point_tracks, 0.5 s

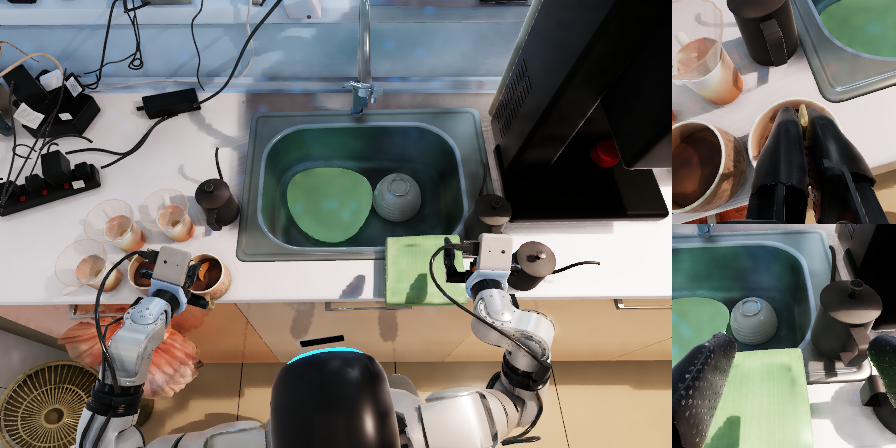R 242 36 748, 6 -62 78, 100 4 -4, 78. L -264 78 782, 12 -45 89, 96 28 1, 2. Camera 862, -3 -44 -90
0: (488.8, 296.0, 0.654)
1: (445.5, 243.4, 0.750)
2: (501.7, 245.8, 0.746)
10: (160.7, 306.8, 0.676)
11: (198.4, 268.2, 0.782)
12: (186.8, 264.8, 0.782)

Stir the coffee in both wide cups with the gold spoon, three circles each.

0: (488.8, 296.1, 0.654)
1: (445.4, 243.6, 0.750)
2: (501.6, 245.8, 0.746)
10: (147.4, 312.2, 0.666)
11: (186.5, 272.3, 0.773)
12: (175.9, 269.3, 0.773)
